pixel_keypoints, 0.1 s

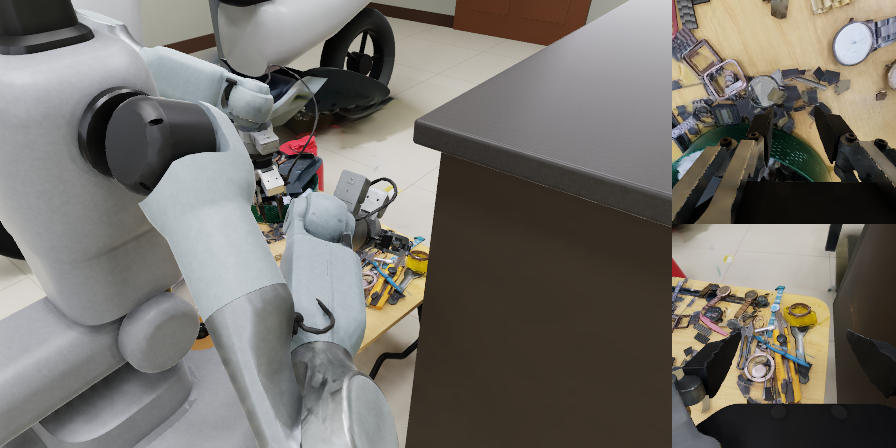R 102 26 1020, 43 8 90, 84 32 -43, 92. L -155 -15 1273, 9 83 55, -90 31 -32, 37. Camera 752, 0 -83 -56

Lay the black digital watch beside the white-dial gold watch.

L439420515440489515457478515
